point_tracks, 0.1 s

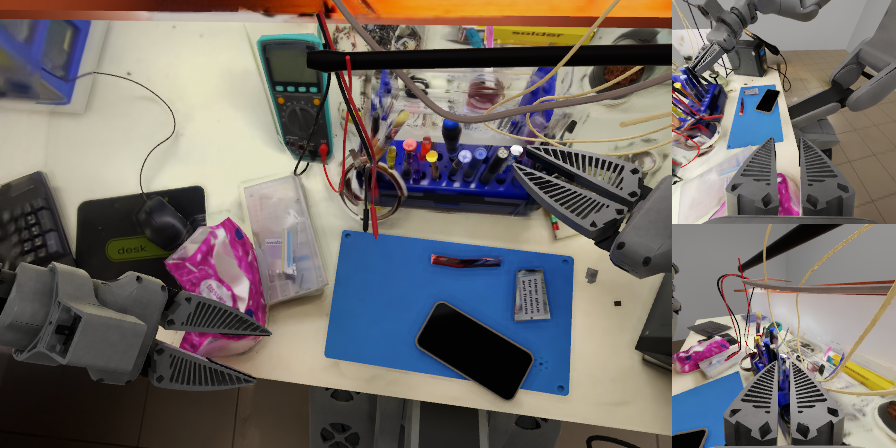R 222 -67 504, -67 -49 56, 65 -75 11, 18. L -98 146 504, 74 34 57, -29 94 -19, 44. Camera 660, -12 -23 -97
0: (643.0, 216.1, 0.437)
1: (521.4, 177.4, 0.502)
2: (541.7, 152.4, 0.506)
10: (144.3, 331.3, 0.435)
11: (239.9, 381.6, 0.498)
12: (258.4, 325.3, 0.510)

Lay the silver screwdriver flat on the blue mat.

0: (638.1, 210.5, 0.437)
1: (517.2, 172.2, 0.502)
2: (537.7, 147.1, 0.506)
10: (144.4, 331.2, 0.435)
11: (239.9, 381.7, 0.498)
12: (258.6, 324.8, 0.510)
